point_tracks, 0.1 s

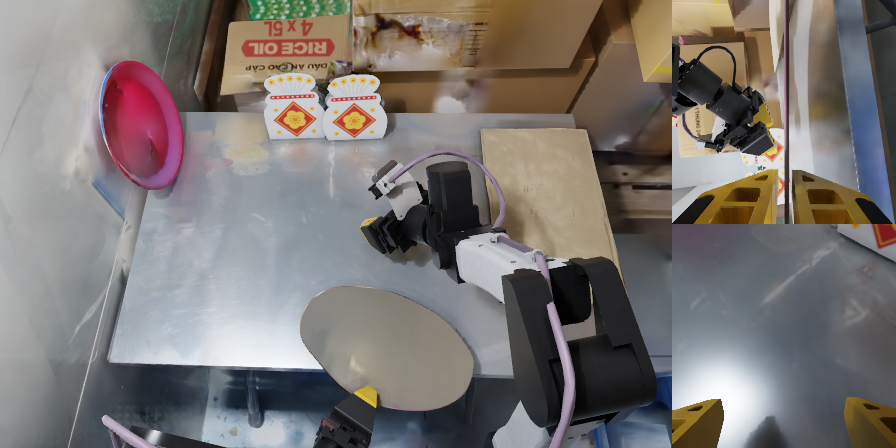R 80 -20 873, -52 -19 83, 71 -63 30, 61. L 46 247 733, 54 -67 51, -8 57 82, 6. Camera 825, -4 -46 -89
0: (430.9, 226.4, 0.773)
1: (366.5, 227.5, 0.861)
2: (399.3, 197.5, 0.885)
10: (321.6, 474.9, 0.671)
11: (367.1, 400.1, 0.743)
12: (369.3, 394.9, 0.722)

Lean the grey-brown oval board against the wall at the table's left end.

0: (430.7, 226.6, 0.773)
1: (366.5, 227.6, 0.861)
2: (399.1, 197.7, 0.885)
10: (321.9, 474.7, 0.671)
11: (367.1, 398.9, 0.741)
12: (368.8, 394.9, 0.724)
